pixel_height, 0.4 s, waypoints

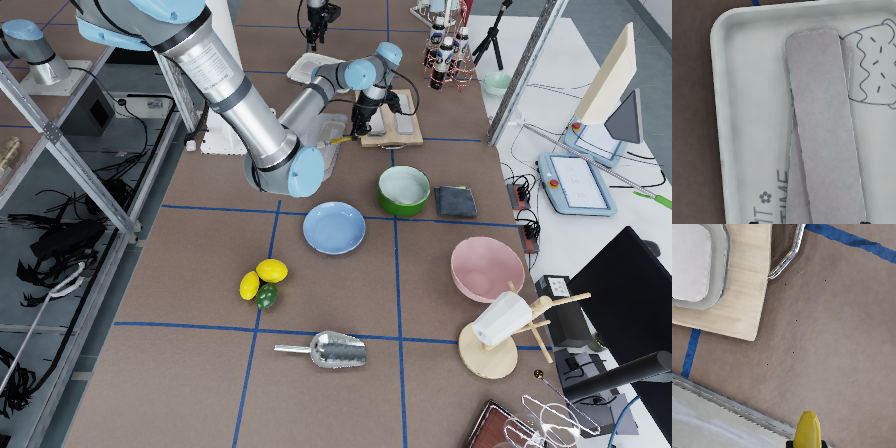R 65 895 991, -30 95 -8, 26 0 -97, 17. L -80 891 1562, 0 100 0, -47 0 -88, 68. Camera 1007, 0 83 56, 100 0 0

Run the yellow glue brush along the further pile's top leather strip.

R353169112500539503489 L325063056500485500499
